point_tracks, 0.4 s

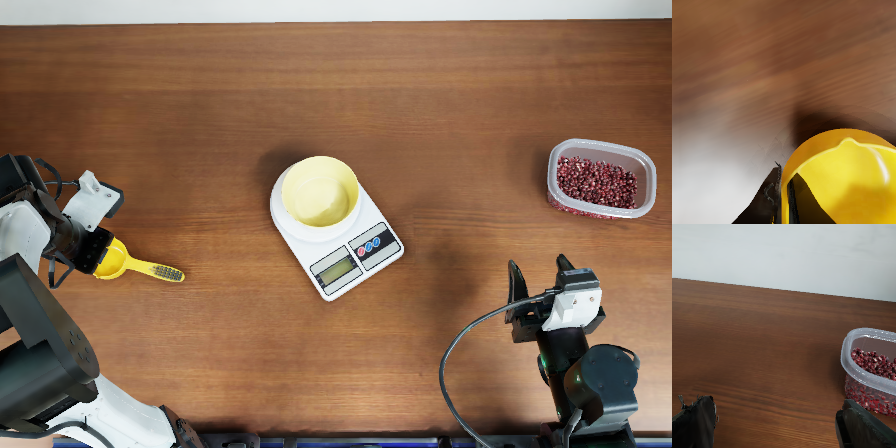R 264 56 773, -10 -86 51, 99 -13 -1, 56. L -384 40 921, -4 18 98, 92 40 -3, 6. Camera 908, -1 -34 -94
0: (563.4, 354.8, 0.712)
1: (507.6, 270.1, 0.773)
2: (564.9, 262.9, 0.772)
10: (59.3, 236.9, 0.803)
11: (98.8, 252.5, 0.921)
12: (84.1, 246.1, 0.922)

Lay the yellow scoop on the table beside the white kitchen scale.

0: (552.5, 356.3, 0.691)
1: (480.2, 283.8, 0.760)
2: (528.7, 265.4, 0.763)
10: (33.0, 215.9, 0.720)
11: (75.0, 228.6, 0.839)
12: (62.0, 222.9, 0.839)
